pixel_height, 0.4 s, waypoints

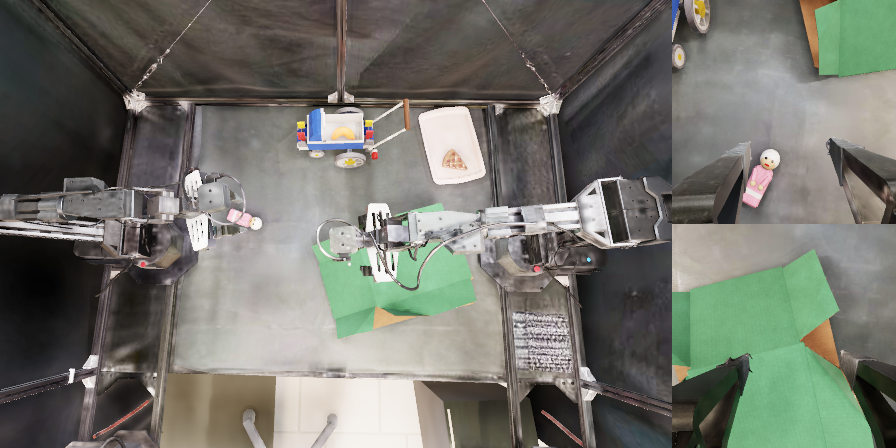R 53 804 117, -34 94 -3, -7 1 100, 64. L -208 772 187, 63 77 10, 17 -1 -99, 57. Camera 987, -1 98 21, 100 1 0

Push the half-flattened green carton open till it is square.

R389242190499502485490 L258220205500490509490
